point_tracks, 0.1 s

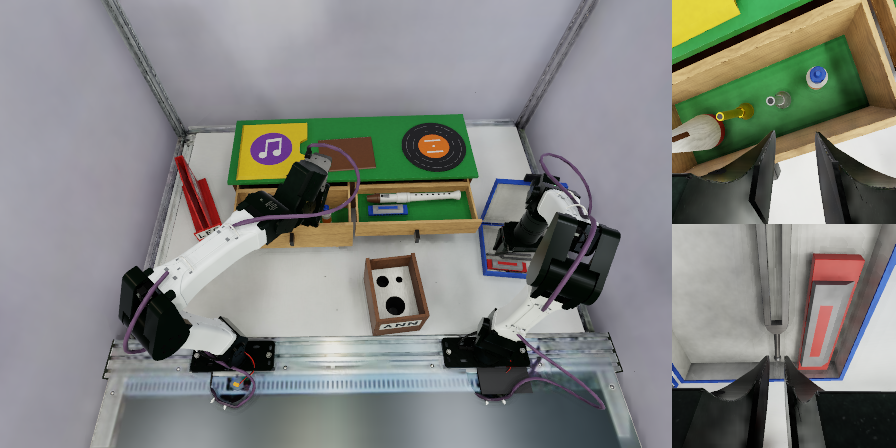R 443 71 1007, 9 52 85, -9 86 -51, 12. L -64 -37 899, 18 -27 95, 94 32 -9, 32. Camera 956, -2 -50 -87
0: (514.7, 227.7, 0.905)
1: (499.8, 245.2, 1.015)
2: (501.4, 255.6, 0.999)
10: (295.0, 221.6, 0.785)
11: (319.4, 212.0, 0.897)
12: (299.3, 205.3, 0.901)

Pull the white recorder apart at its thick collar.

0: (517.7, 228.4, 0.863)
1: (502.3, 244.8, 0.974)
2: (503.6, 255.7, 0.960)
10: (302.3, 216.5, 0.786)
11: (331.0, 208.6, 0.892)
12: (312.7, 198.7, 0.899)
